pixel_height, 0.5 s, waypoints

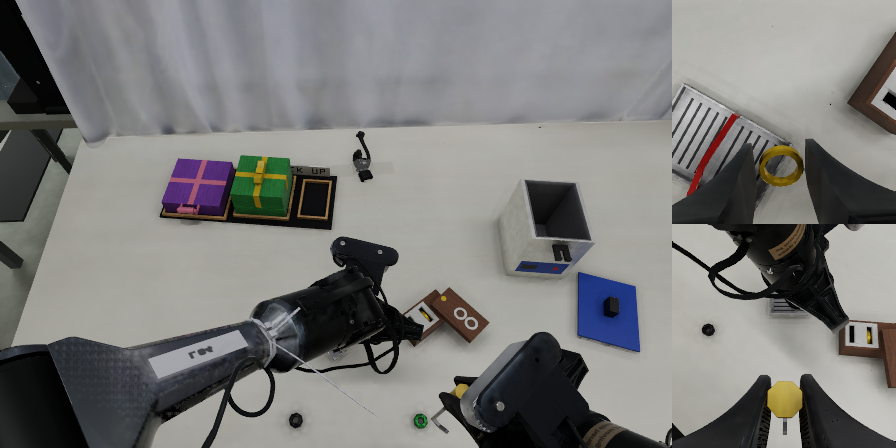R 119 440 96, -44 75 49, 75 1 66, 14. L 34 589 234, 9 94 32, 97 -1 -26, 22. Camera 655, 0 83 56, 100 0 0

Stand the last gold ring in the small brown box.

R461397215500500500486 L393313074555572464490
